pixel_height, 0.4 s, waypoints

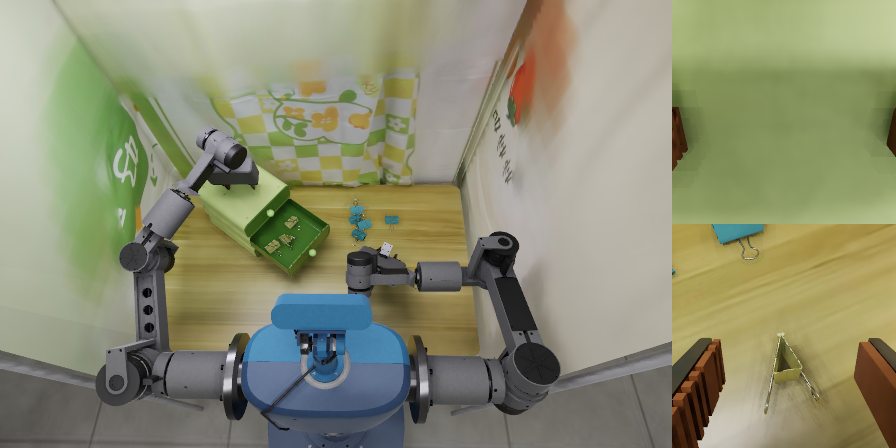R 135 1135 507, 33 69 64, 89 -1 -45, 44. L -302 997 670, 1 98 21, 100 -1 -1, 68. Camera 1232, -2 88 47, 100 2 0

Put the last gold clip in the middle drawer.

R388257048498505497489 L241186235500500500500
